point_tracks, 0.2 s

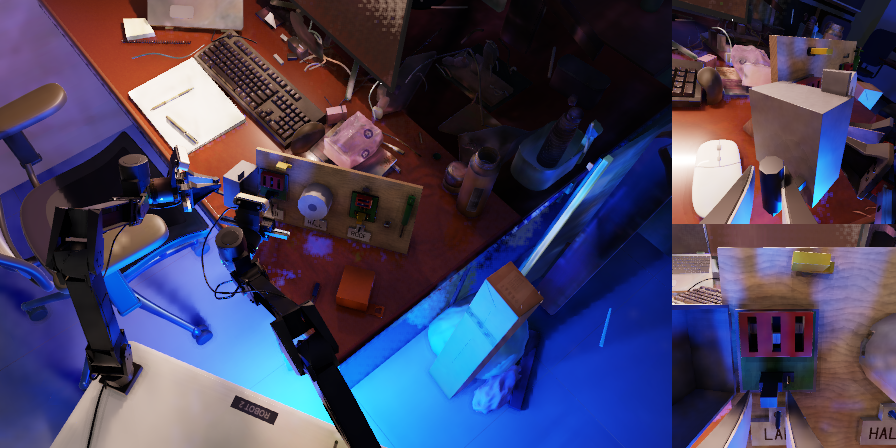R -169 -49 1357, 28 -76 59, 96 24 -14, 26. L -288 -96 1357, 94 -16 30, 33 64 -70, 20. Camera 1244, 0 -51 -86
0: (246.5, 242.5, 1.286)
1: (256.1, 201.1, 1.360)
2: (274.2, 205.6, 1.354)
10: (162.9, 190.6, 1.322)
11: (216.5, 188.7, 1.343)
12: (213.5, 178.7, 1.371)

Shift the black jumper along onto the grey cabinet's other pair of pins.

0: (247.7, 240.8, 1.293)
1: (257.3, 199.7, 1.367)
2: (275.1, 204.1, 1.361)
10: (163.0, 190.6, 1.321)
11: (216.5, 188.5, 1.343)
12: (213.5, 178.7, 1.371)
